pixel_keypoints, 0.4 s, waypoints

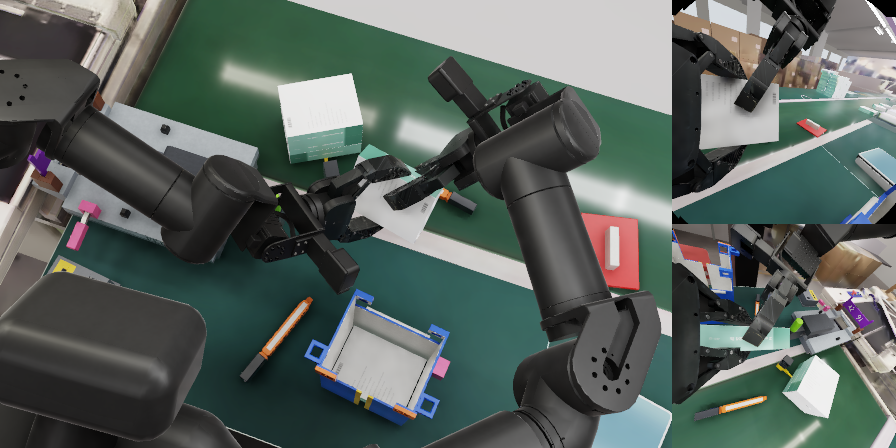R 95 -49 1085, -65 34 68, 46 -54 71, 36. L 98 -47 1106, 83 -20 52, -26 69 68, 100. Camera 1200, 0 -34 -94

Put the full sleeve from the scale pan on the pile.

R626402500557464502570438499 L499476500553492498577411502
